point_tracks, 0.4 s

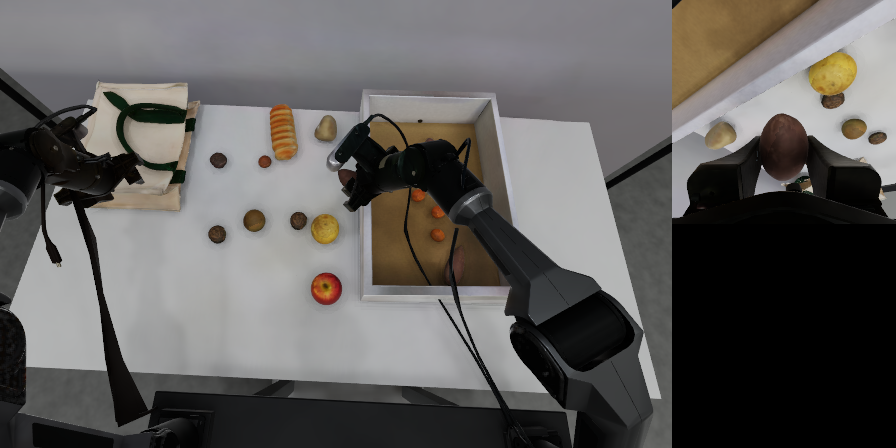R 36 -81 661, -40 1 92, -60 75 -27, 38. L -404 -73 635, -9 6 99, -85 52 -11, 56. Camera 758, 0 -35 -94
0: (387.5, 173.4, 0.551)
1: (363.0, 172.2, 0.668)
2: (345.8, 193.5, 0.653)
10: (79.8, 171.7, 0.516)
11: (103.5, 195.7, 0.631)
12: (140.4, 175.3, 0.640)

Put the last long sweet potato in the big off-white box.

0: (435.6, 163.2, 0.602)
1: (405.4, 159.5, 0.718)
2: (390.4, 177.0, 0.706)
10: (79.9, 171.8, 0.516)
11: (103.3, 195.8, 0.631)
12: (140.6, 175.2, 0.640)
